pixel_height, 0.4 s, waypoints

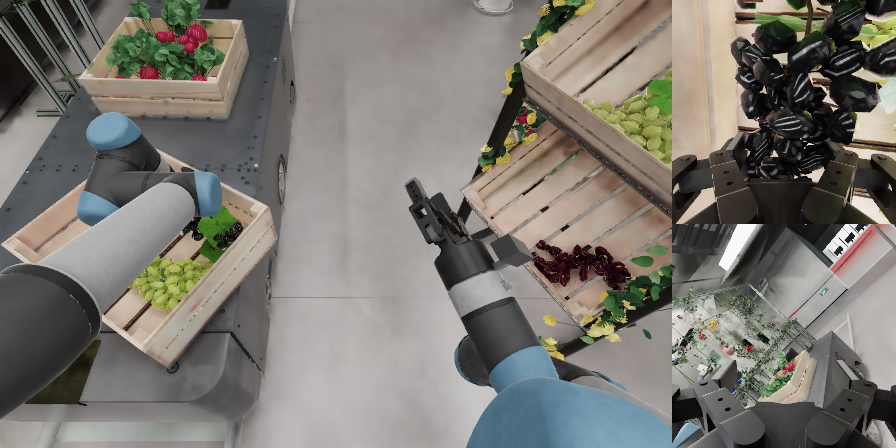R 139 442 366, -31 -11 94, 61 73 29, 85. L -363 704 528, 8 99 15, -47 17 -87, 60. Camera 800, 0 82 57, 100 0 0

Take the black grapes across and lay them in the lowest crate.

R394172395552463486500 L175194163500500500461
